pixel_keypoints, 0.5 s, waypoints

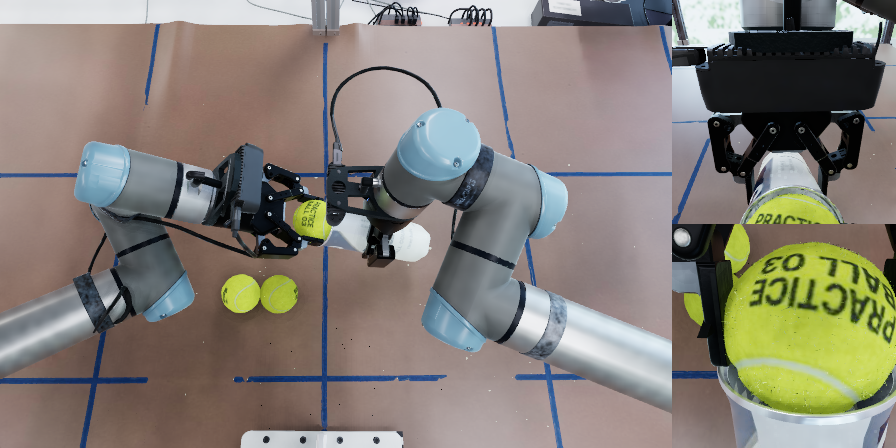R 53 17 733, -19 35 92, 0 -94 35, 74. L -29 -4 676, 84 19 51, 0 94 -35, 65. Camera 807, 1 -35 -94

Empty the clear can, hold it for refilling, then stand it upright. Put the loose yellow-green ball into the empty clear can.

R552475500532538510530493491 L382471476456547475459449487
